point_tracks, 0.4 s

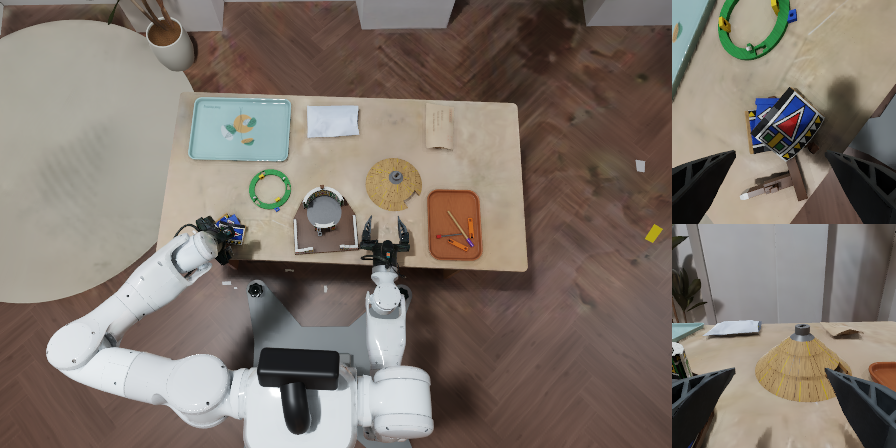R 150 -9 1365, 4 -92 39, 100 5 1, 79. L -352 37 1342, 3 -13 99, 49 87 10, 79. Camera 1398, -1 -26 -97
0: (384.7, 257.7, 1.318)
1: (368.6, 220.2, 1.365)
2: (400.5, 221.8, 1.366)
10: (207.6, 243.2, 1.223)
11: (228.6, 250.2, 1.347)
12: (211.9, 222.1, 1.337)

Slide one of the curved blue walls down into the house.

10: (205.9, 242.9, 1.232)
11: (223.6, 251.2, 1.357)
12: (214.6, 220.2, 1.344)
